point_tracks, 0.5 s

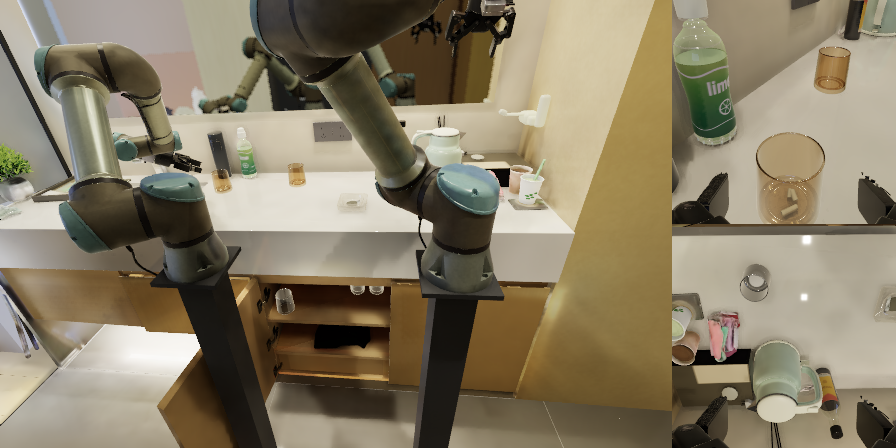R 350 -436 845, 9 53 84, -99 -4 13, 88. L -573 -239 1393, 83 23 51, 38 43 -81, 88. Camera 574, -6 -86 -50
0: (485.3, 4.0, 0.744)
1: (493.8, 54.2, 0.838)
2: (450.1, 55.6, 0.852)
10: (170.3, 158.5, 1.332)
11: (201.7, 171.6, 1.350)
12: (200.5, 164.1, 1.437)

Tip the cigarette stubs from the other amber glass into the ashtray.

10: (171.9, 160.3, 1.338)
11: (203.1, 173.3, 1.356)
12: (201.8, 165.8, 1.443)
